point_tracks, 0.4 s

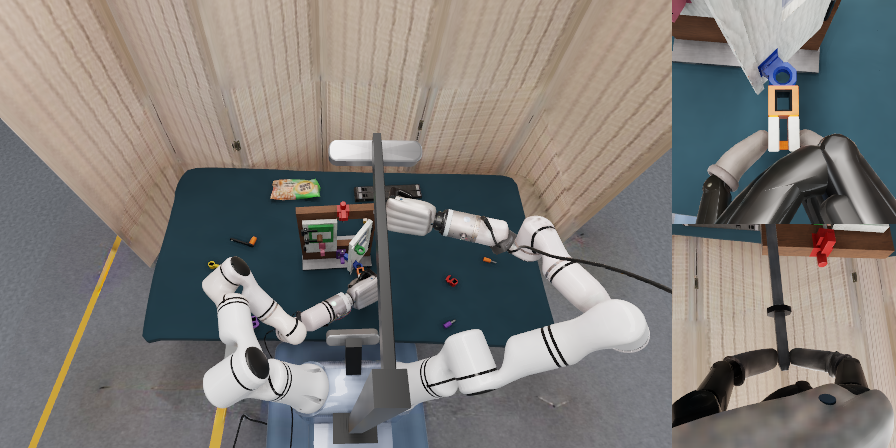R 130 -50 901, -24 -46 85, -97 15 -19, 9, tips 14 97 112, 5 112 147, -8 78 94, -25 82 77, -43 76 77. L 82 176 1174, -4 2 100, 99 -13 5, 21, tips 18 95 116, 44 115 140, 34 75 79, 51 74 70, 61 80 51. Camera 1255, 0 -51 -86
0: (410.5, 226.8, 0.799)
1: (395.9, 202.5, 0.904)
2: (384.5, 204.1, 0.899)
3: (0.014, 0.097, 0.112)
4: (0.005, 0.112, 0.147)
5: (-0.008, 0.078, 0.094)
6: (-0.025, 0.082, 0.077)
7: (-0.043, 0.076, 0.077)
10: (367.1, 285.8, 1.054)
11: (368.8, 279.6, 1.175)
12: (355.7, 281.4, 1.173)
13: (0.018, 0.095, 0.116)
14: (0.044, 0.115, 0.140)
15: (0.034, 0.075, 0.079)
16: (0.051, 0.074, 0.070)
17: (0.061, 0.080, 0.051)

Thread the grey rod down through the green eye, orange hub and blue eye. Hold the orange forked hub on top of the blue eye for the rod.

0: (395.4, 225.2, 0.798)
1: (380.6, 201.2, 0.902)
2: (372.7, 202.4, 0.898)
10: (367.1, 285.9, 1.055)
11: (365.4, 280.1, 1.175)
12: (359.1, 281.0, 1.174)
14: (0.044, 0.114, 0.140)
